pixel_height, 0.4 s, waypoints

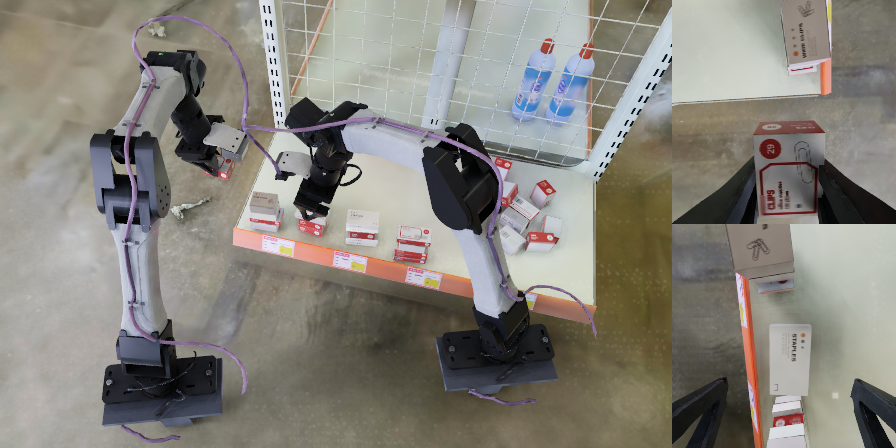R -42 942 696, -24 97 6, 29 2 96, 84. L -241 901 755, 25 97 -5, -29 2 -96, 34. Camera 1050, 0 83 56, 100 0 0

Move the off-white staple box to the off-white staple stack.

R315199106501501499499 L218168140496501500466
